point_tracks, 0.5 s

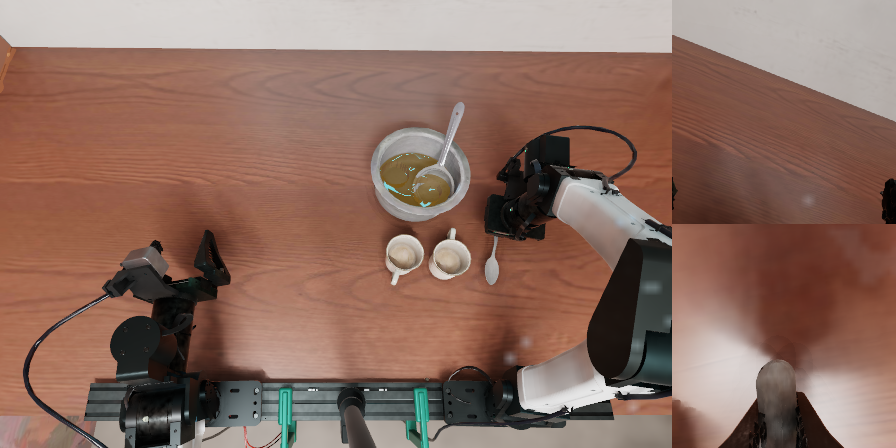R 311 7 796, -7 22 97, 98 20 2, 12. L -240 31 636, -4 -89 46, 94 -19 -29, 95. Camera 785, 1 -32 -95
0: (527.1, 212.1, 0.679)
1: (486.9, 225.9, 0.795)
2: (503.0, 229.2, 0.796)
10: (170.6, 319.9, 0.581)
11: (213.7, 237.0, 0.620)
12: (152.4, 249.8, 0.653)

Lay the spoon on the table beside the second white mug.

0: (525.3, 219.3, 0.690)
1: (489.0, 234.8, 0.805)
2: (498.9, 236.7, 0.805)
10: (170.6, 319.9, 0.581)
11: (213.6, 237.0, 0.620)
12: (152.4, 249.7, 0.653)
